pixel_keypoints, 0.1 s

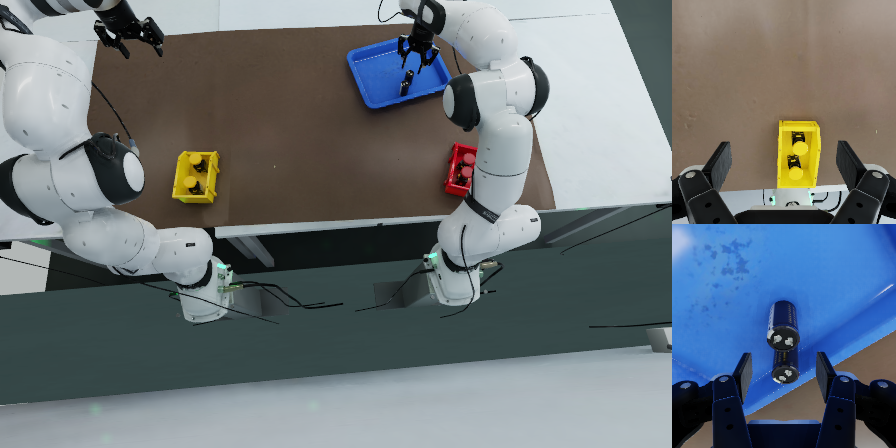R 262 -541 1272, -12 55 83, 90 41 -14, 56. L -510 -450 982, 5 34 94, 100 -4 -4, 87. Camera 1138, 0 -30 -95

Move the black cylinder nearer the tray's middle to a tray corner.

R586218502563261502586275501
